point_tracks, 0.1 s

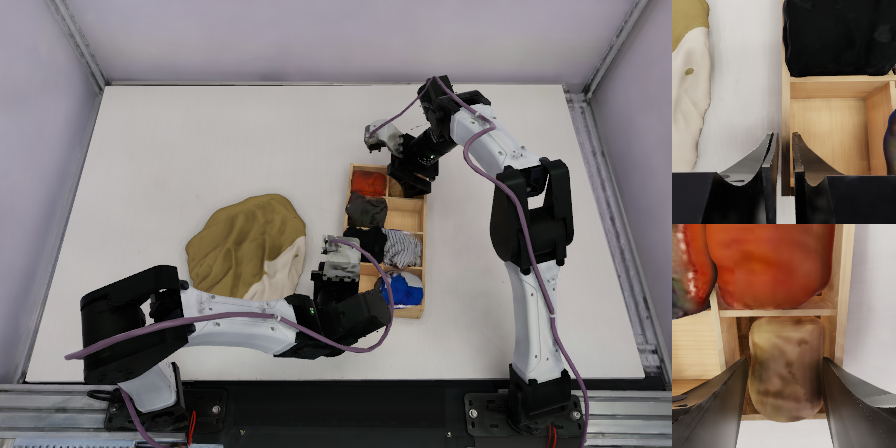R 145 -85 1085, -49 39 78, 10 -86 50, 49. L 5 103 962, 9 -54 84, 99 8 -5, 6. Camera 947, 0 -50 -87
0: (445.0, 154.0, 0.991)
1: (406.1, 196.8, 1.067)
2: (407.4, 169.0, 1.102)
10: (332.5, 327.4, 0.861)
11: (346.1, 281.5, 0.961)
12: (331.8, 280.2, 0.962)

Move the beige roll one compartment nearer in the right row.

0: (444.0, 152.9, 0.990)
1: (405.8, 196.4, 1.066)
2: (407.0, 168.8, 1.101)
10: (332.5, 327.3, 0.862)
11: (344.4, 281.2, 0.961)
12: (333.5, 280.2, 0.962)
